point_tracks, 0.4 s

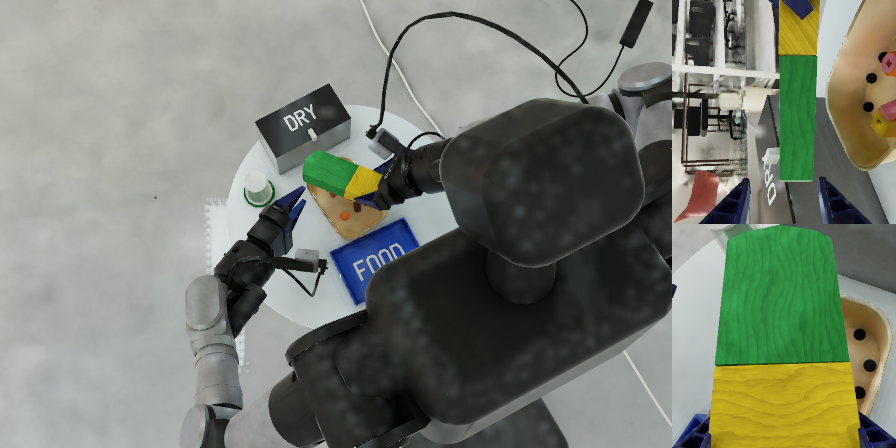R 58 -75 1324, -70 10 70, 42 -74 53, 70. L -64 -51 1295, 55 -67 49, -1 59 81, 39. Camera 1377, 0 -28 -96
0: (413.6, 176.8, 1.240)
1: (356.0, 202.2, 1.300)
2: (374.5, 169.7, 1.348)
10: (264.4, 240.3, 1.236)
11: (302.8, 206.8, 1.319)
12: (301.9, 187.7, 1.271)

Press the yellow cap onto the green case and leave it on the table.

0: (437.4, 184.7, 1.261)
1: (383.4, 191.8, 1.337)
2: (396.1, 175.1, 1.359)
10: (262.0, 251.3, 1.227)
11: (300.9, 217.4, 1.311)
12: (299.9, 198.0, 1.262)
